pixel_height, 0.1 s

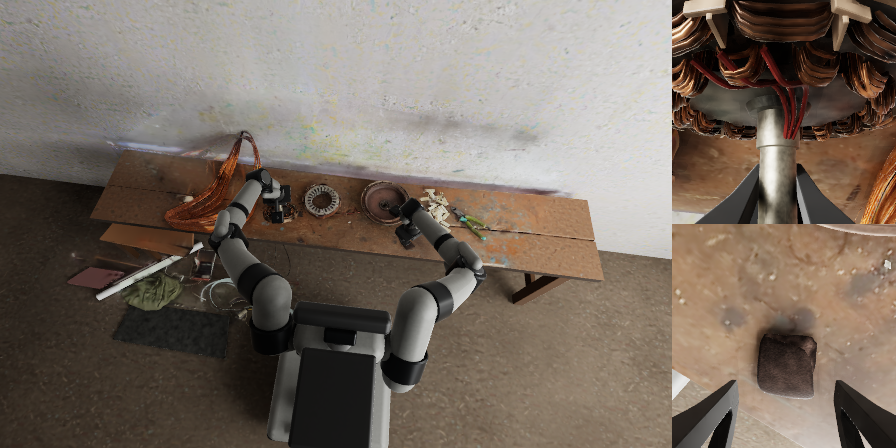R 299 1242 582, 3 100 -3, 81 0 58, 51. L -197 1207 722, -1 97 23, -100 1 -9, 16. Camera 1281, 2 89 46, 100 -2 0

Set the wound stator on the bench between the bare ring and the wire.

R408239039500499500501 L277202073501499501484
